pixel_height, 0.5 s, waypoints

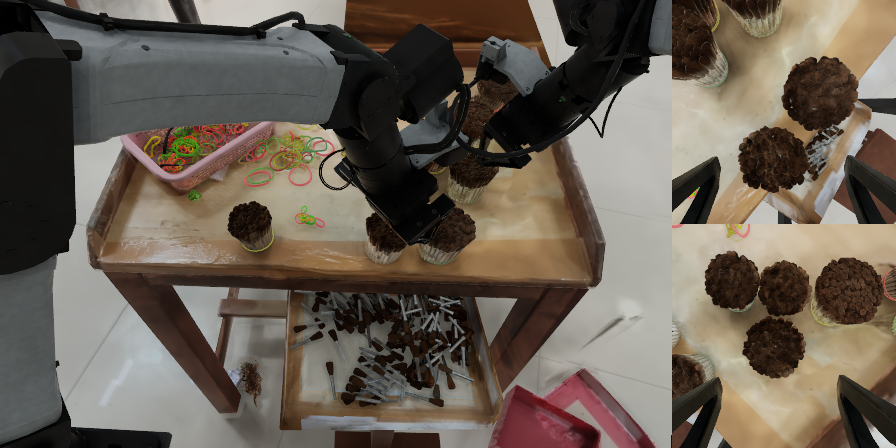R 208 436 469, -32 89 33, 70 -1 71, 88. L 66 460 373, 28 94 18, 57 -1 -82, 95. Camera 554, -3 79 61, 100 3 0

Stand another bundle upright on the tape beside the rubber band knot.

R502135119500497502501 L392217080499497504501
